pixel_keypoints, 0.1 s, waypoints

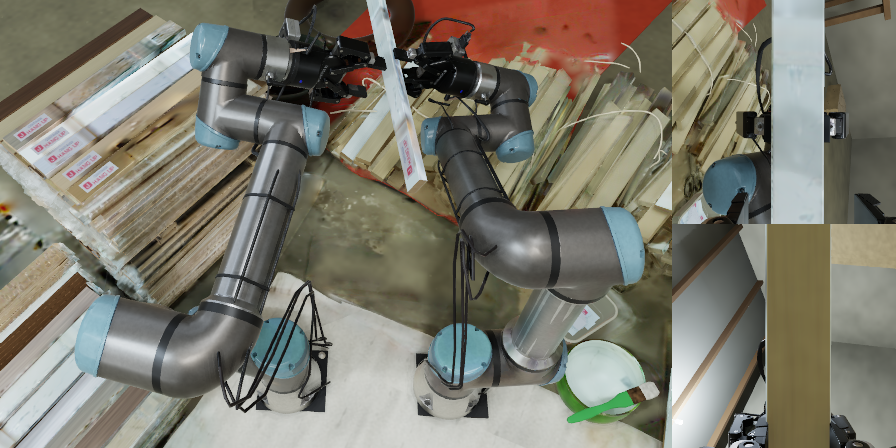R 107 -301 1183, -90 -8 -42, -40 47 79, 42. L 67 -261 1138, 90 7 42, 40 -47 -79, 72. Camera 1418, -2 -54 -84

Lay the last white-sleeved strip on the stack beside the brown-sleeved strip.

R610277499560255513554267487 L487270509560260507535312510
